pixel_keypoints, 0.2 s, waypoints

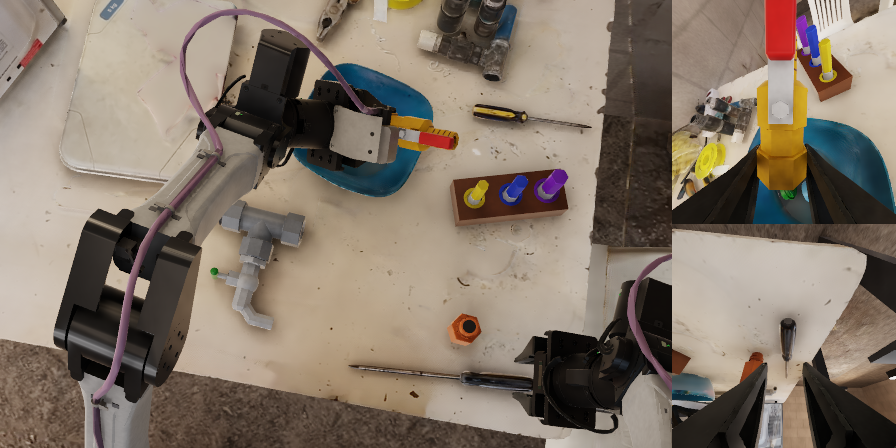R 225 185 909, -40 17 90, -11 97 -23, 36. L 59 -121 953, 82 -3 57, -12 97 22, 40. Camera 990, 0 -24 -97

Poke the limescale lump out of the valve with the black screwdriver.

R744738522677698520674773519 L466350500545369496547345505
